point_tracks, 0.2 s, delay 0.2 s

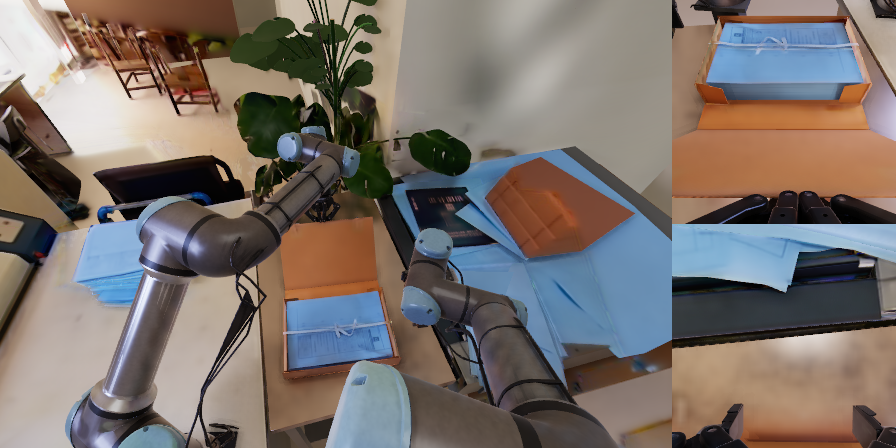R 217 246 880, 2 67 74, 12 74 -67, 88. L -42 18 1009, 8 97 23, -99 10 -6, 0. Camera 898, -2 -67 -74
0: (419.0, 288.2, 0.791)
1: (406.4, 293.1, 0.916)
2: (417.2, 327.7, 0.844)
10: (319.7, 193.4, 0.982)
11: (320.2, 229.9, 1.009)
12: (326.2, 229.3, 1.010)

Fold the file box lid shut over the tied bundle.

0: (419.1, 288.1, 0.791)
1: (406.5, 293.1, 0.916)
2: (417.2, 327.7, 0.844)
10: (320.0, 195.7, 0.967)
11: (320.5, 232.8, 0.993)
12: (326.6, 232.2, 0.995)
